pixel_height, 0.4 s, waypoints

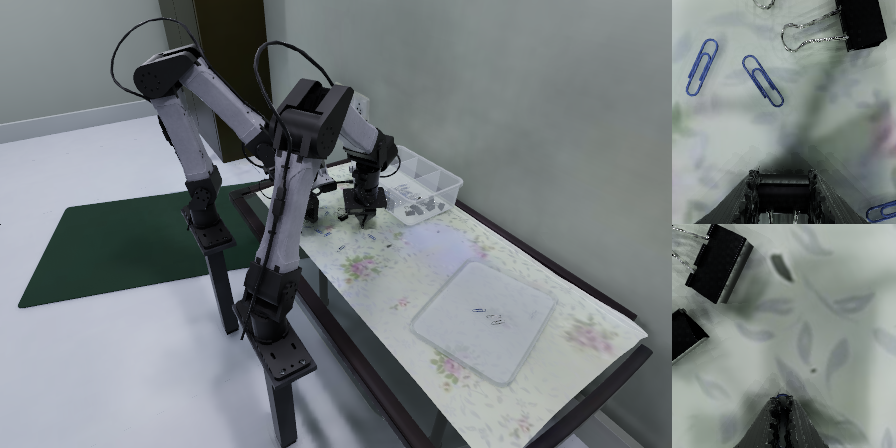R 70 617 850, -3 97 23, 100 1 10, 6. L -61 617 869, 37 91 20, 47 0 -88, 23. Camera 631, 0 59 80, 100 0 0

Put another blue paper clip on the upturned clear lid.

R369208078493517503494 L322195083508538504477
